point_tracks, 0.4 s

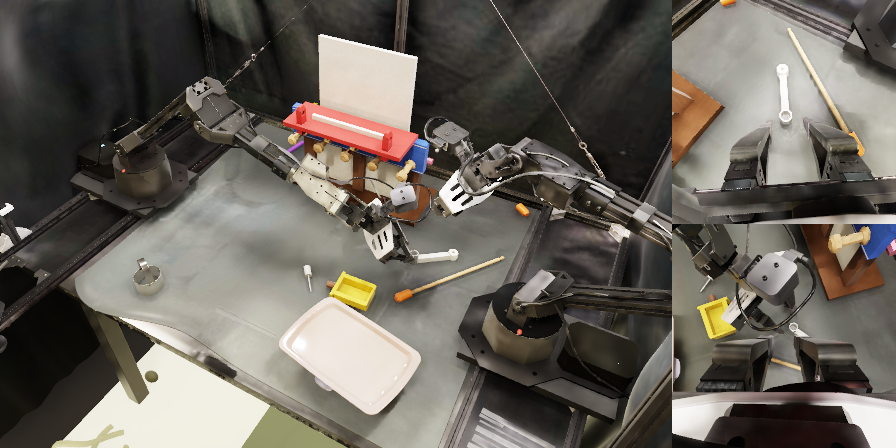R 196 -32 983, -39 31 87, 72 -48 50, 18. L 153 57 1143, 71 44 55, 14 67 -73, 39. Camera 855, 0 -74 -68
0: (481.9, 182.2, 0.879)
1: (435.0, 211.7, 0.974)
2: (447.9, 202.1, 0.993)
10: (369.4, 226.1, 1.077)
11: (410.2, 260.4, 1.122)
12: (403.8, 241.0, 1.165)

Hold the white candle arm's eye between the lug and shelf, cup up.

0: (481.9, 182.4, 0.879)
1: (434.9, 212.0, 0.973)
2: (448.1, 202.0, 0.993)
10: (372.4, 228.4, 1.085)
11: (413.1, 262.3, 1.129)
12: (406.2, 242.9, 1.172)
